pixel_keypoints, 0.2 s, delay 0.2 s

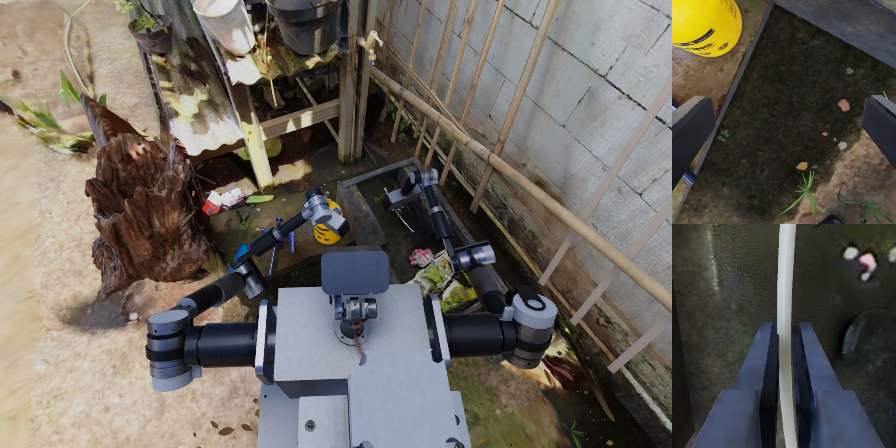R 263 -71 1597, -10 35 93, 91 -35 23, 5. L -10 18 1278, 18 34 92, 77 54 -34, 60. Camera 1450, 0 -53 -85

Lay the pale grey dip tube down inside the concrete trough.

R562483548555499545558497543 L491490500505515501490499498
